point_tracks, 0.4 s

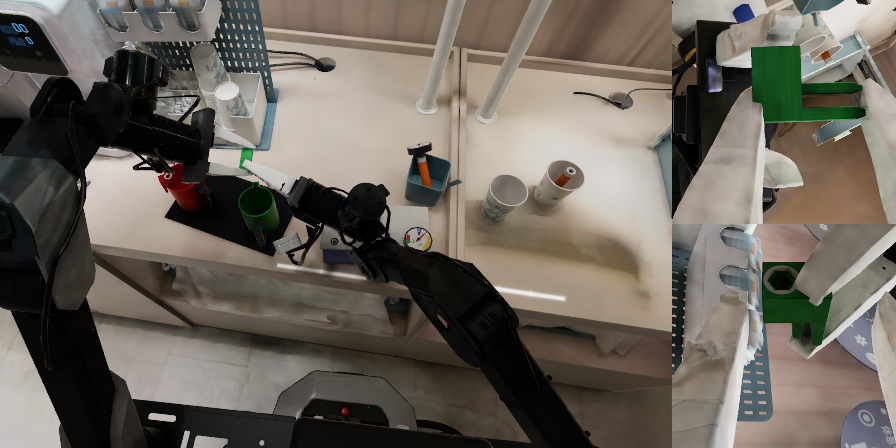R -134 -89 637, -88 -47 -5, 6 -1 -100, 46. L -148 -102 630, 73 12 67, 13 -99 4, 39. Camera 762, 0 -45 -89
0: (319.0, 203.7, 0.643)
1: (256.1, 171.8, 0.671)
2: (250.0, 165.7, 0.604)
10: (167.3, 140.2, 0.550)
11: (246.2, 142.1, 0.632)
12: (241.1, 178.2, 0.629)

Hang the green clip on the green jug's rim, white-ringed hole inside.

0: (314.9, 201.3, 0.644)
1: (250.4, 167.7, 0.650)
2: (248.2, 165.3, 0.628)
10: (167.5, 140.9, 0.550)
11: (244.7, 154.5, 0.631)
12: (242.9, 166.9, 0.630)
